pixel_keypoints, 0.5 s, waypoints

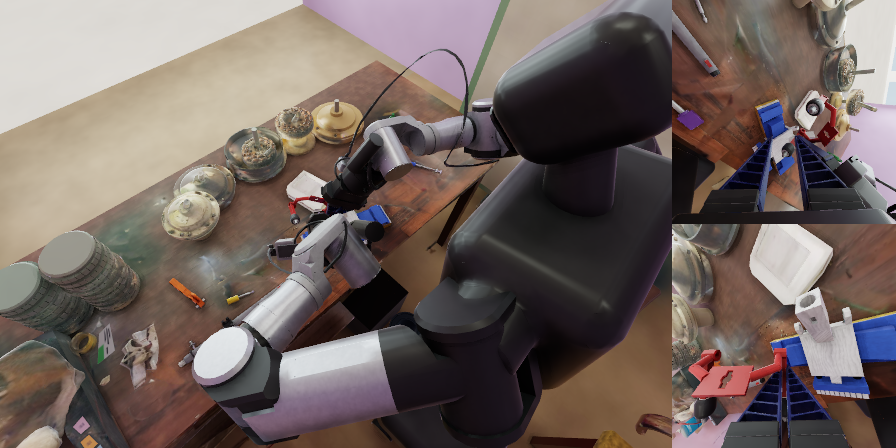R -18 -25 959, -47 42 78, 88 18 43, 8. L -53 28 868, -29 -5 95, -16 -98 -10, 34. Camera 910, 0 -53 -85

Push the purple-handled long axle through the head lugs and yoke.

R515455500490486502497488498 L486524499476505505472540494
